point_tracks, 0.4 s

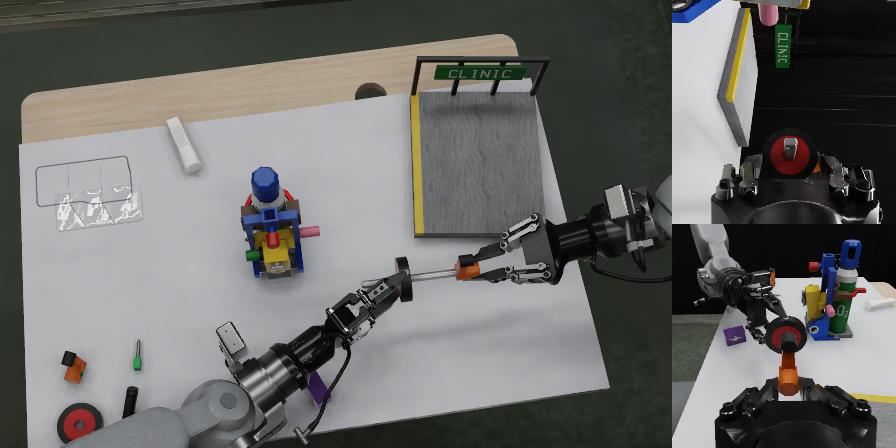R 178 61 1215, -86 29 43, -14 -93 35, 21. L 85 78 1212, 80 -57 20, -2 -36 -93, 60. Camera 1270, 0 -35 -94
0: (557.4, 245.2, 1.163)
1: (473.3, 285.1, 1.208)
2: (467.5, 255.9, 1.222)
10: (327.8, 337.6, 1.187)
11: (401.6, 273.9, 1.175)
12: (399.1, 292.3, 1.249)

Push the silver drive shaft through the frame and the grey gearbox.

0: (557.4, 245.2, 1.163)
1: (471.8, 277.6, 1.212)
2: (469.0, 263.3, 1.219)
10: (337.0, 336.5, 1.188)
11: (410.0, 277.8, 1.194)
12: (408.5, 286.7, 1.230)
